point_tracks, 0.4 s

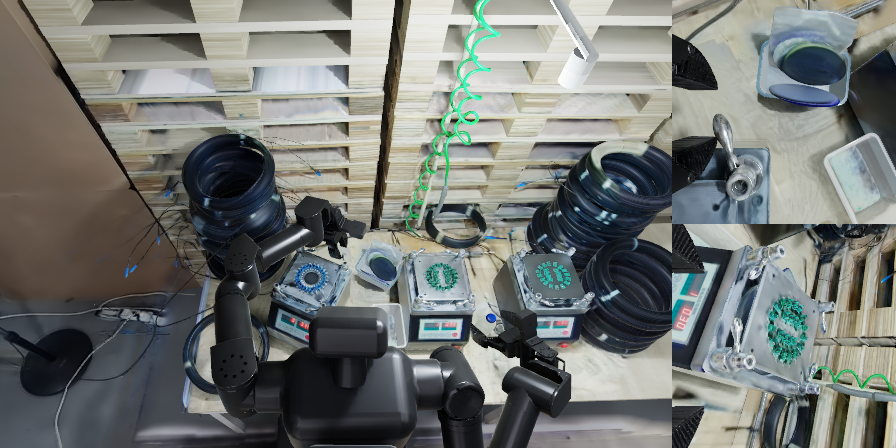R 461 294 1242, -32 -29 90, 92 -31 23, 105. L 17 96 1453, 22 56 80, -40 80 -45, 41. Camera 1518, 0 -57 -82
0: (511.6, 339.3, 1.134)
1: (466.8, 325.5, 1.228)
2: (500.4, 311.0, 1.257)
10: (333.4, 232.4, 1.357)
11: (337.3, 257.2, 1.439)
12: (343.9, 243.4, 1.467)

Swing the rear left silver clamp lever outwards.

10: (322.7, 231.1, 1.352)
11: (327.4, 256.0, 1.435)
12: (334.2, 242.4, 1.462)
